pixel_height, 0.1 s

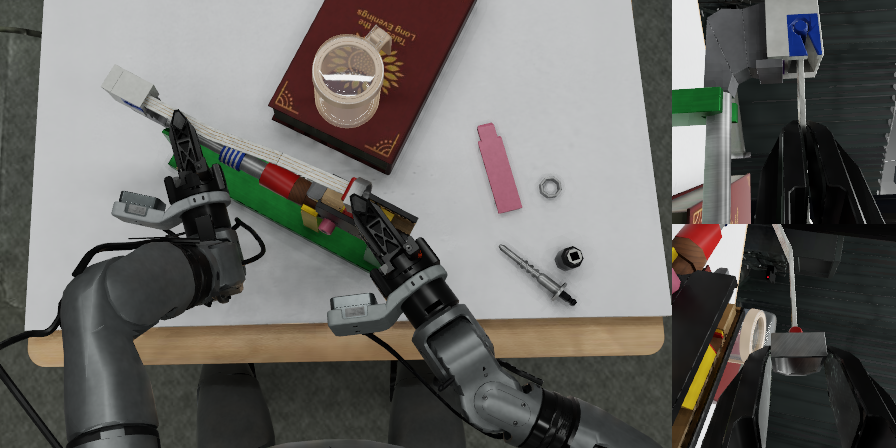R 24 734 151, -54 19 82, -16 -98 12, 28. L -171 797 263, -28 -2 96, 4 -100 -1, 2. Camera 952, 0 98 18, 100 0 0

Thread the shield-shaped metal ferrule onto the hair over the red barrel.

R358206216500500499472 L177121155500500500498
